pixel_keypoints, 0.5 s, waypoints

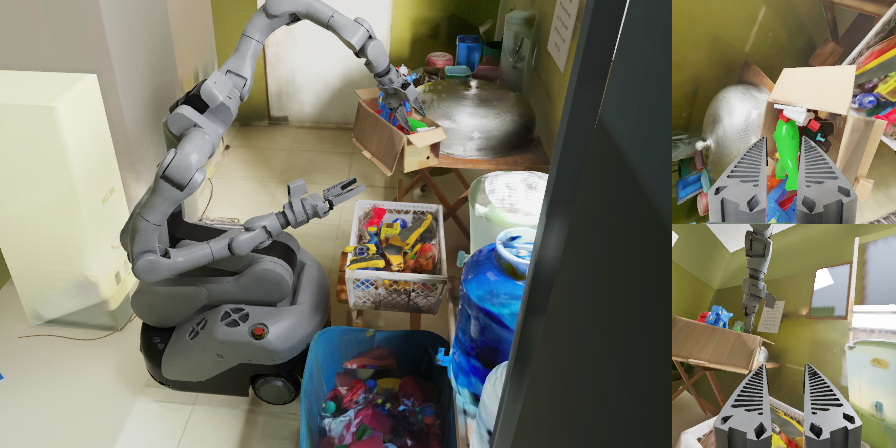R 63 -121 1832, 89 -43 14, 30 34 -89, 67. L 270 -351 2010, 51 53 68, -65 75 -9, 59. Camera 1684, 0 -83 -56

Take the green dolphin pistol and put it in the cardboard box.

R486466500516435502526449498 L553280466559333467578303468
